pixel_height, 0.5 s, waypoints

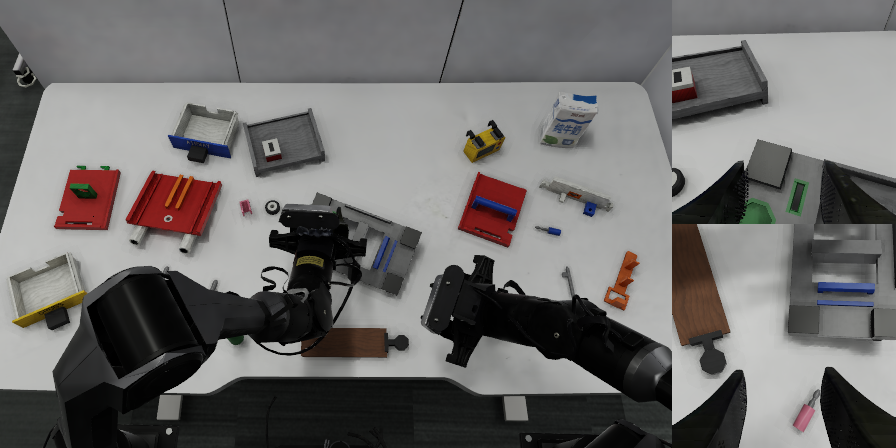R 139 723 218, -48 80 36, 31 -23 92, 40. L -20 753 374, 12 45 89, 99 -3 -12, 38. Camera 840, 0 90 43, 100 0 0

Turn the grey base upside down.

R436302119501500501501 L338272062497532504499
